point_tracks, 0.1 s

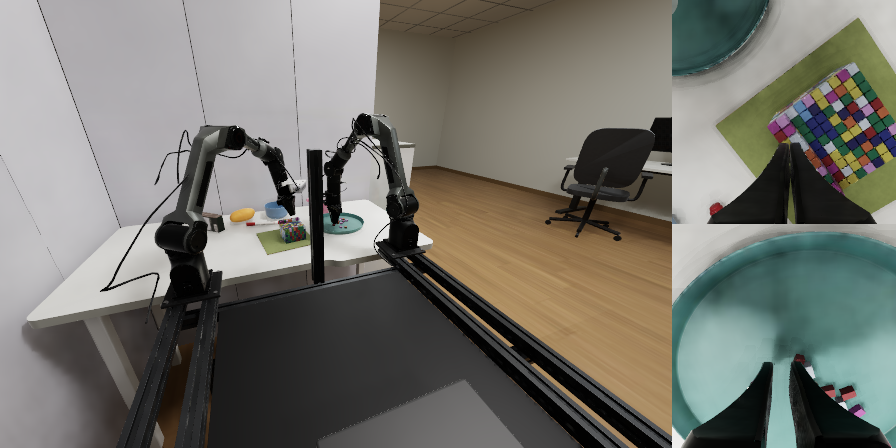R -8 -16 1081, 1 92 39, -29 -37 88, 11. L -174 -47 992, 25 89 38, -11 41 -90, 0. Camera 442, 0 -92 -39
0: (333.7, 193.6, 1.034)
1: (335.1, 221.7, 1.067)
2: (333.1, 219.1, 1.095)
10: (282.2, 183.5, 0.947)
11: (291.6, 213.2, 0.983)
12: (293.0, 211.4, 1.001)

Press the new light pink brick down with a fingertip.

0: (334.1, 193.6, 1.032)
1: (333.2, 221.8, 1.064)
2: (335.3, 219.4, 1.091)
10: (283.3, 183.5, 0.947)
11: (292.6, 213.1, 0.983)
12: (294.0, 211.3, 1.001)
